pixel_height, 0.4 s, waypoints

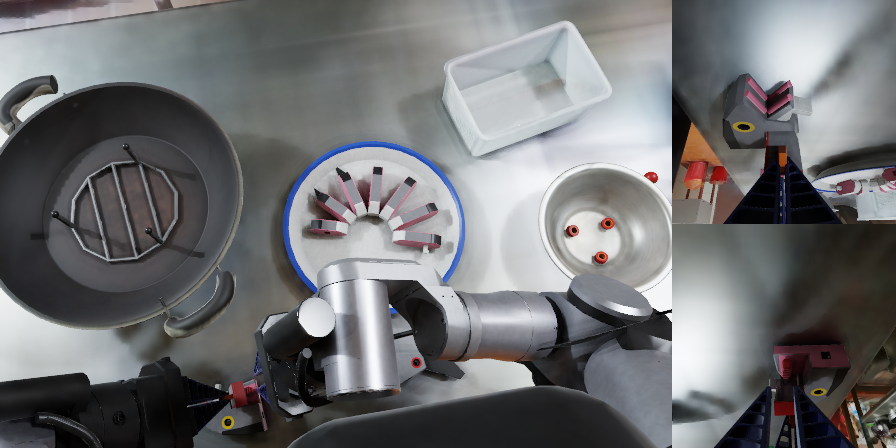R -99 774 32, -36 93 -10, 27 0 -96, 19. L -151 778 8, 53 84 15, -27 0 96, 6. Camera 838, 0 95 31, 100 0 0

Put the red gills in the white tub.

R253384064500500501499 L221399060500500500494
